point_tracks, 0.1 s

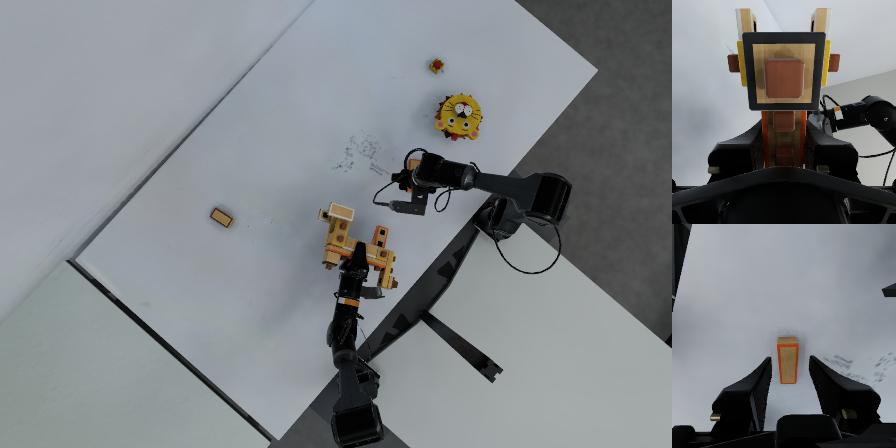R 215 -109 1286, 0 3 100, -99 -12 0, 48. L 57 63 1201, 19 -95 23, 35 -15 -93, 31. Camera 1340, 0 -4 -100
0: (422.7, 178.8, 1.166)
1: (426.9, 185.9, 1.286)
2: (402.2, 182.8, 1.286)
10: (349.4, 294.7, 1.174)
11: (362.1, 247.3, 1.178)
12: (354.3, 249.4, 1.225)

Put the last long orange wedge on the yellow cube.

0: (422.3, 180.4, 1.189)
1: (427.0, 187.4, 1.308)
2: (402.2, 184.6, 1.309)
10: (349.4, 294.7, 1.174)
11: (359.7, 248.0, 1.192)
12: (356.6, 248.8, 1.211)
